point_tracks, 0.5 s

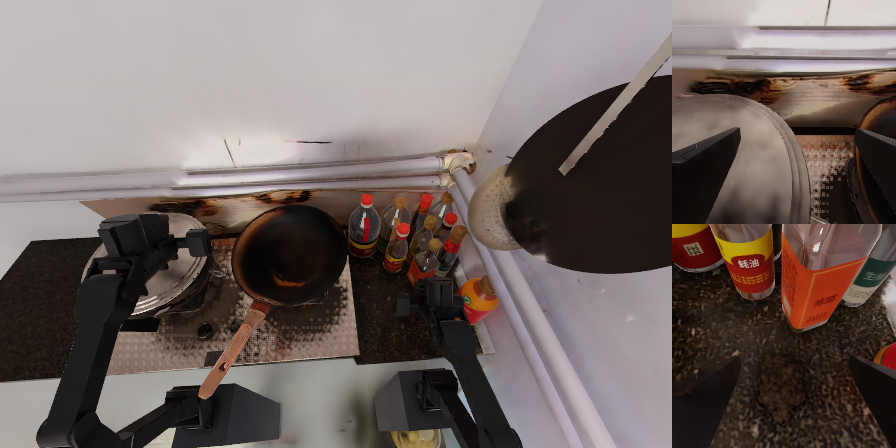R 260 223 805, 6 -6 100, 100 2 -6, 82. L -385 21 663, -5 -38 92, 100 -6 3, 86. Camera 885, -2 -62 -79
0: (433.4, 312.7, 0.685)
1: (404.4, 296.4, 0.808)
2: (438.3, 297.5, 0.802)
10: (154.6, 256.0, 0.552)
11: (204.0, 231.2, 0.664)
12: (161.2, 233.6, 0.661)

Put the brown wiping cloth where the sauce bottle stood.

0: (431.6, 328.9, 0.694)
1: (401.3, 317.1, 0.814)
2: (434.4, 316.8, 0.813)
10: (154.6, 256.0, 0.552)
11: (204.0, 231.3, 0.664)
12: (161.2, 233.6, 0.661)
